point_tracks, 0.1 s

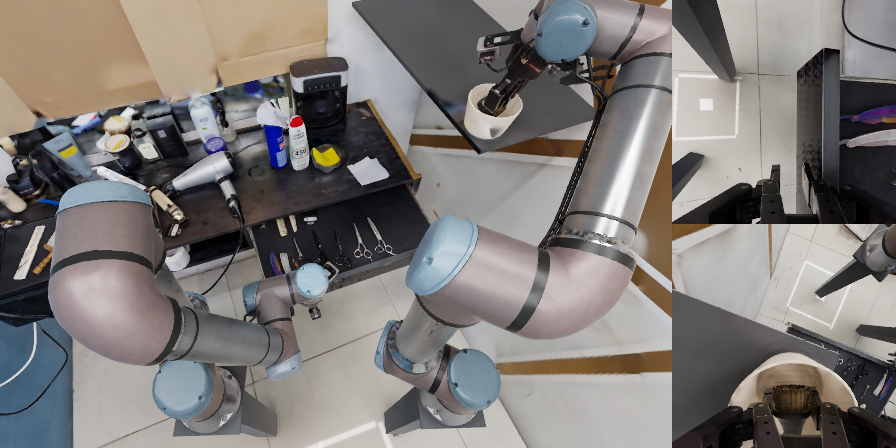R 353 -254 815, -10 45 89, -75 55 -37, 39. L -81 228 1104, -8 34 94, -33 -90 29, 25. Camera 1035, 1 -54 -84
0: (524.6, 64.5, 0.708)
1: (502.1, 104.0, 0.825)
2: (486.5, 115.6, 0.804)
10: (309.9, 293.3, 0.992)
11: (307.0, 292.6, 1.111)
12: (311.5, 306.9, 1.097)

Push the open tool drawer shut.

0: (523.9, 65.9, 0.711)
1: (496.5, 108.8, 0.821)
2: (491.3, 112.7, 0.813)
10: (307.1, 285.4, 1.004)
11: (304.6, 285.5, 1.123)
12: (309.0, 299.5, 1.110)
